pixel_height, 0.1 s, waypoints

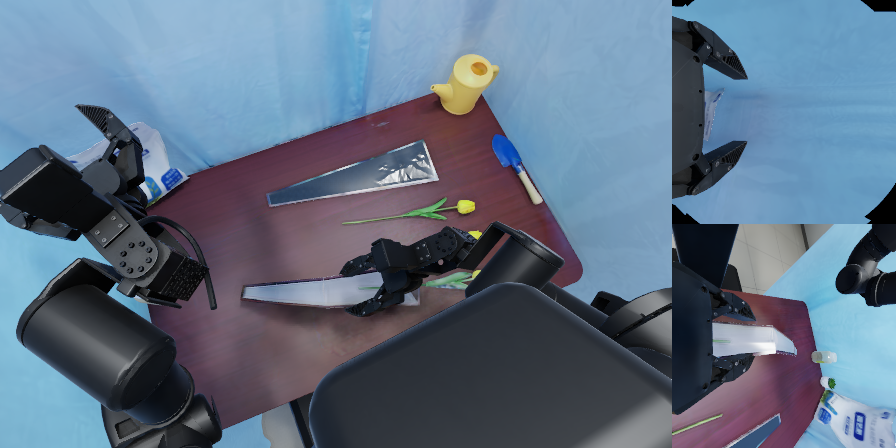R 20 710 69, -70 67 -25, -21 14 97, 62. L -355 366 220, -74 5 67, 67 0 74, 108. Camera 836, 0 96 28, 100 0 0

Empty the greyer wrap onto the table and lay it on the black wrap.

R319295128502499502489 L038134470500500500500
